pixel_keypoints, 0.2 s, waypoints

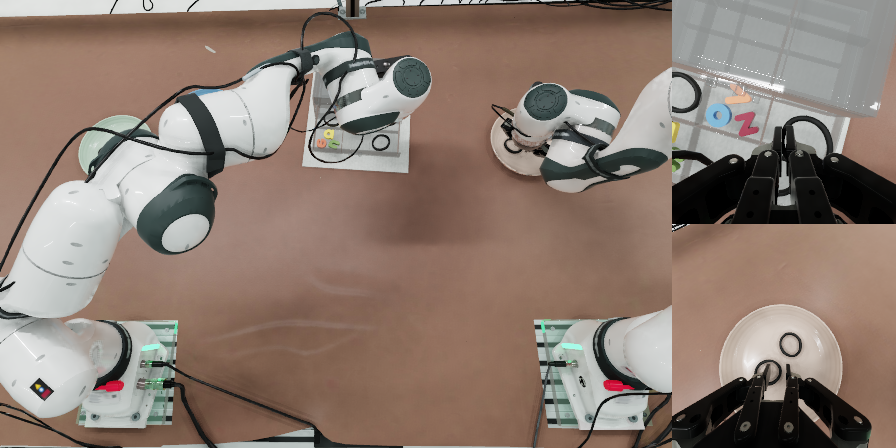R 482 -204 1123, 30 3 95, 73 63 -25, 28. L 113 -269 1093, -5 -6 100, 98 -18 3, 6. Camera 1046, -3 -32 -95

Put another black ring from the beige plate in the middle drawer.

R690370508676376508694395507 L553327511548340510541342510
